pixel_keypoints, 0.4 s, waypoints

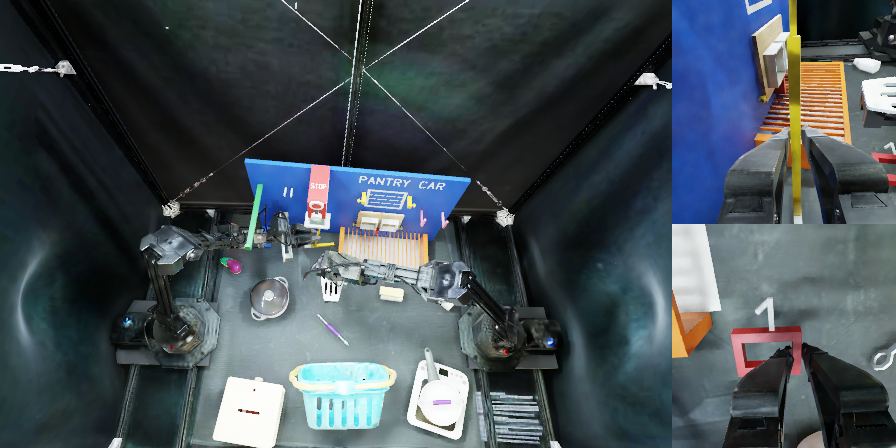R -10 201 1238, 7 47 88, -7 88 -46, 6. L -60 35 1211, 98 -7 19, 14 91 -39, 7. Camera 1244, 5 -44 -89

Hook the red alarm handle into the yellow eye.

R494572489495588489496595493 L443515488482516490482508487
